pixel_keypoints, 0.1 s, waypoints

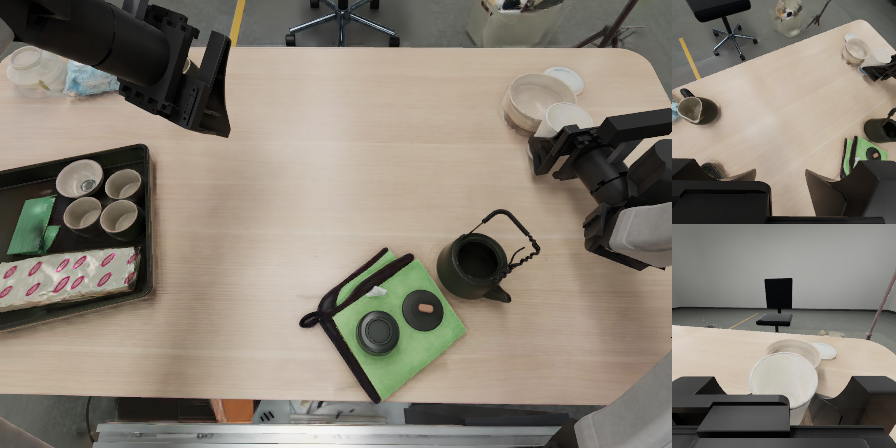R 381 -148 639, -17 -82 54, 98 -16 8, 63. L -171 -130 452, 38 -3 92, 84 44 -33, 74. Camera 548, -1 -43 -90

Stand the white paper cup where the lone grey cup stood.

R770431417706354425751343424 L274302502392364503340327502
